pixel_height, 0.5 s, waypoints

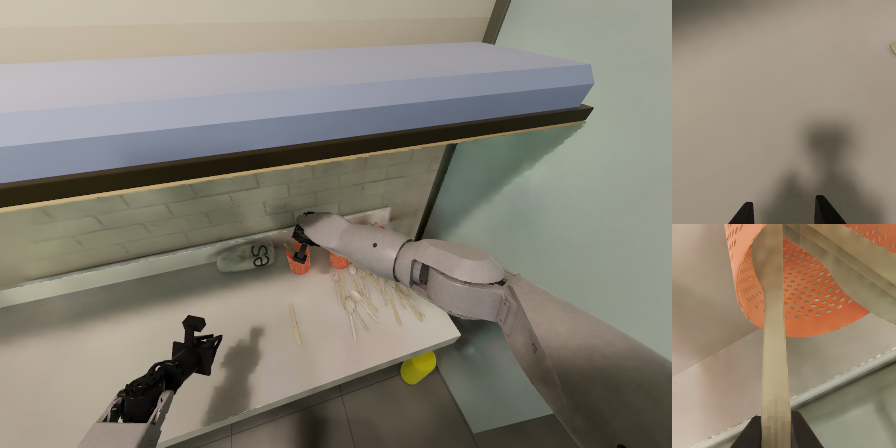R -106 674 613, -13 85 51, -94 -26 20, 12. L -337 690 251, 14 64 76, 98 0 -18, 24. Base. Camera 849, 0 70 72, 100 0 0

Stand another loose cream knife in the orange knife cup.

R308241163500501500496 L215339159500500500501 B500500500
